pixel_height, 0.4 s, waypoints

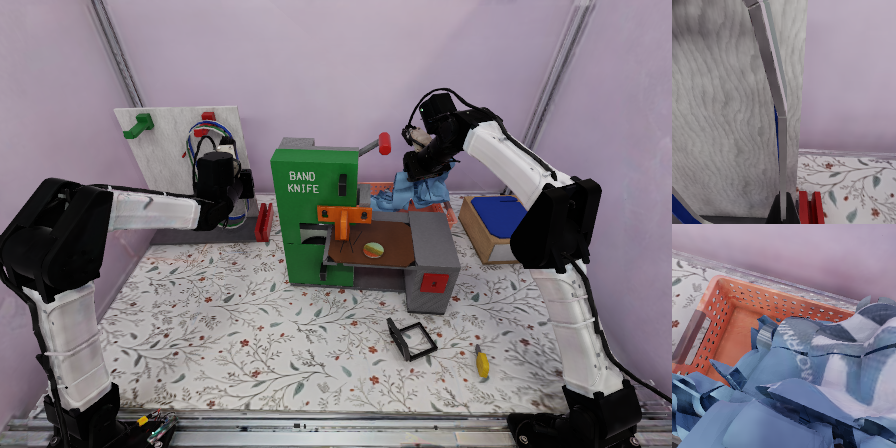R 196 441 725, -21 79 58, 94 0 35, 40. L -260 436 728, -7 21 98, 100 1 6, 2. Camera 647, -1 64 77, 100 1 0

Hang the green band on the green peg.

R408175199501497500460 L233159259502503500498
